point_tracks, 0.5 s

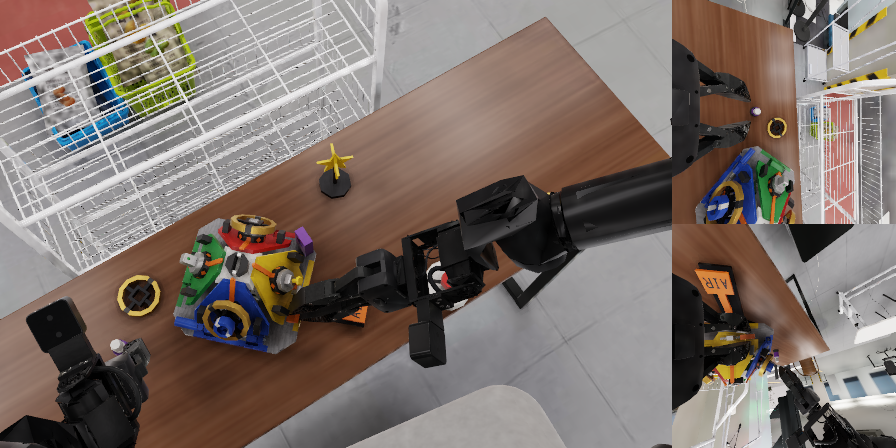R -53 125 988, -84 34 42, -53 -44 -72, 16. L -303 181 948, -24 -10 97, 88 -45 17, 38. Camera 1089, 0 -36 -93
0: (371.9, 286.3, 0.938)
1: (306.1, 315.8, 1.001)
2: (291.8, 307.1, 0.975)
10: (107.6, 384.5, 0.832)
11: (134.3, 346.0, 0.952)
12: (94.9, 366.3, 0.943)

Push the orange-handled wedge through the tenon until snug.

0: (371.9, 286.6, 0.937)
1: (303.0, 314.4, 0.995)
2: (295.0, 309.5, 0.980)
10: (107.5, 384.6, 0.832)
11: (134.4, 346.0, 0.952)
12: (95.0, 366.4, 0.943)
